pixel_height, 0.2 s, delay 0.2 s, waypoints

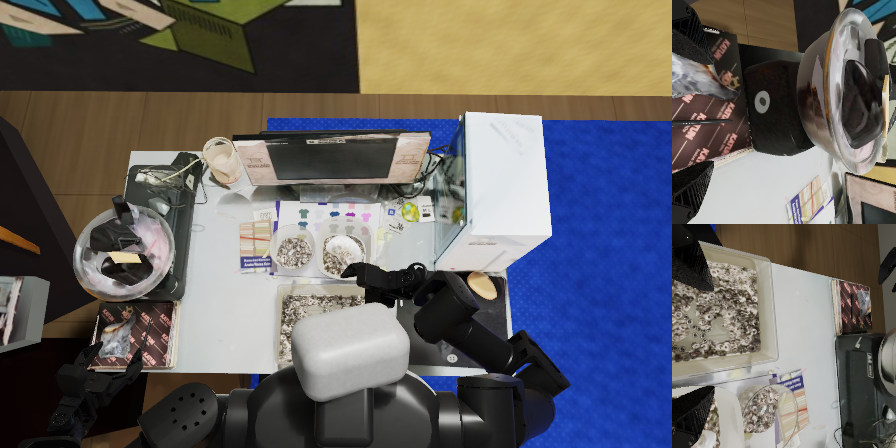R 6 1205 218, -70 71 2, 6 4 100, 92. L -541 1252 107, 12 60 79, 99 0 -15, 92. Camera 1381, 0 95 32, 100 0 0

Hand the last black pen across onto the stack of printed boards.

R368292127493535508501 L123343130500499500500
